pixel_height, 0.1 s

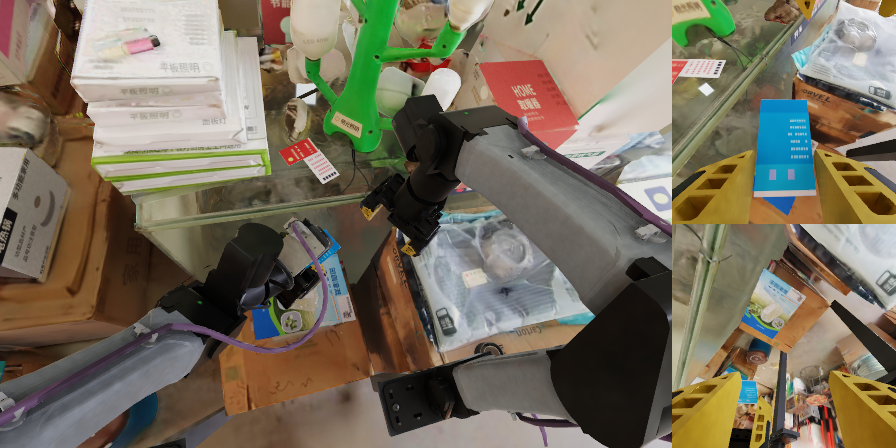R 153 507 221, -12 99 -6, 74 5 -68, 69. L 15 550 180, 58 62 53, 66 2 -75, 45. Camera 615, 11 91 41, 99 -12 0

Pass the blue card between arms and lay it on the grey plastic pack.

R369238081488517505499 L308263062498506498497
